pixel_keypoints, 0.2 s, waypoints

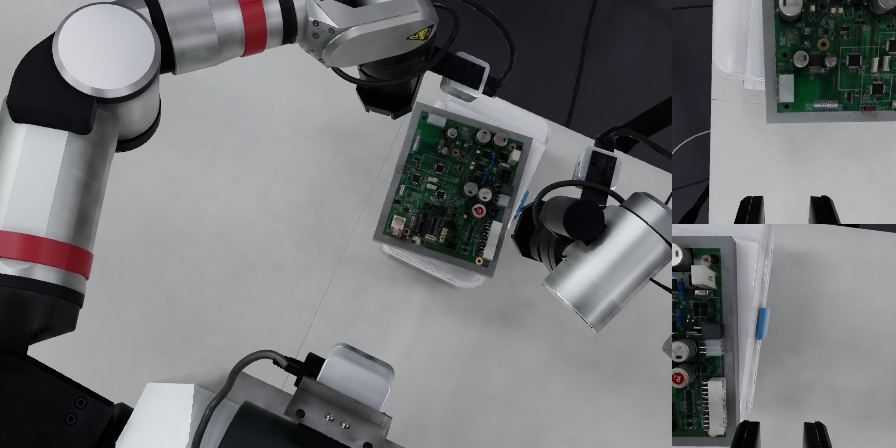R 260 17 943, 6 -7 100, 95 31 -3, 21. L 74 -169 960, 14 20 97, -31 94 -15, 22. Camera 1166, 0 -16 -99

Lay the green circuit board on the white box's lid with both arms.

R756534492714511493744525493 L548220492551305494560263493
